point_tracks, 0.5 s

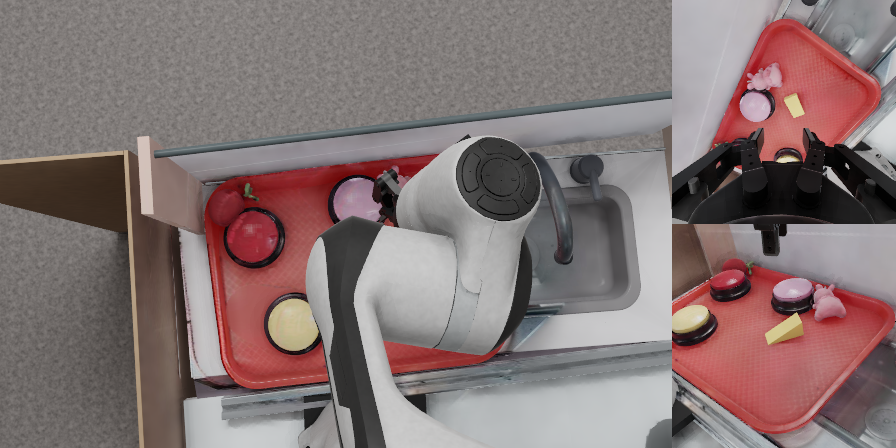R 82 11 885, -14 14 98, 61 79 -3, 50. Camera 1112, -1 -9 -100
0: (429.2, 218.0, 0.767)
1: (386.0, 210.1, 0.886)
2: (421.0, 255.4, 0.883)

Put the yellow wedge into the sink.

0: (433.1, 223.8, 0.823)
1: (385.9, 222.5, 0.939)
2: (428.3, 255.2, 0.941)
